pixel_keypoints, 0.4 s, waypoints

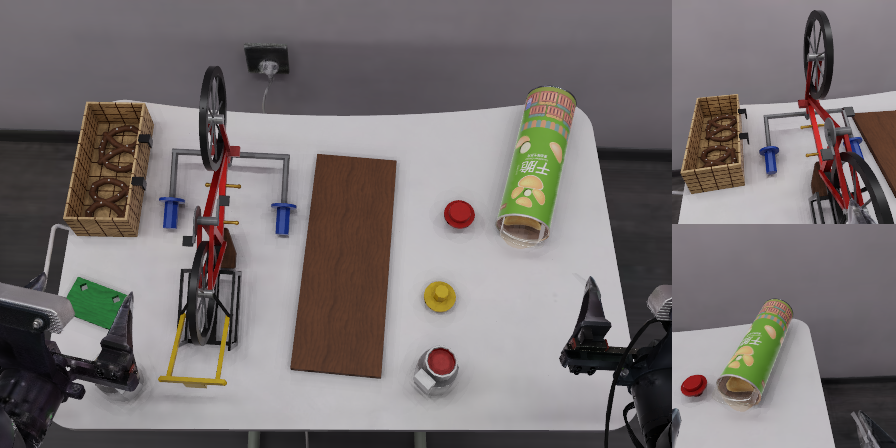R 298 68 710, 2 -77 64, 100 7 5, 88. L -246 69 700, 21 -75 63, 98 20 -10, 88. Camera 866, 0 -42 -91

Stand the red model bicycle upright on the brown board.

L214721497314582511228559507
